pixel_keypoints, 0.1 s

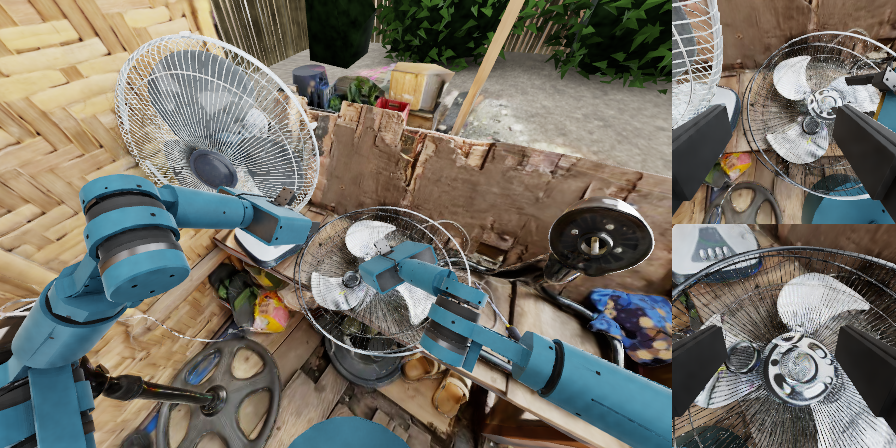R 102 85 605, -25 -3 97, 89 -40 22, 72. L -75 -9 485, 43 4 90, 83 39 -41, 67. Camera 727, -7 -65 -76

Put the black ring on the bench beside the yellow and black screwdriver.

R545570550510569540539547541 L426489500484508498450483503
